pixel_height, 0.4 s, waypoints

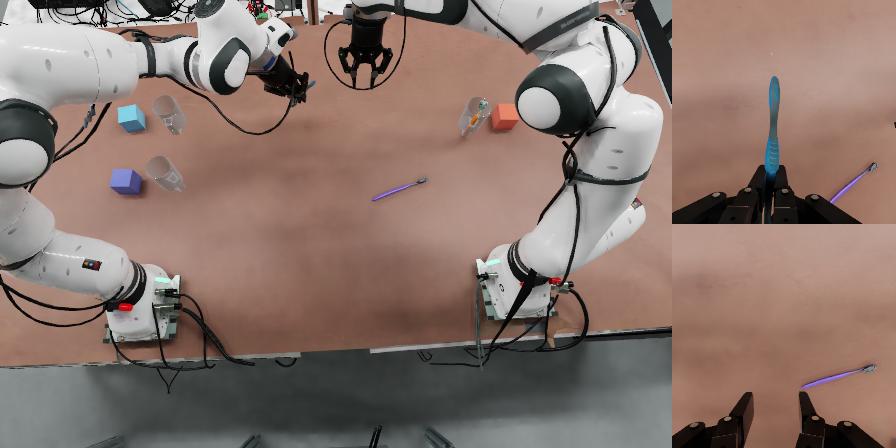R 69 831 682, -2 94 -34, 100 3 0, 42. L -99 851 654, 40 91 11, 91 -39 -12, 10. Camera 1103, 0 95 32, 100 0 0

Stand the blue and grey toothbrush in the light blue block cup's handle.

R381109242513431519501 L251094266474445478490
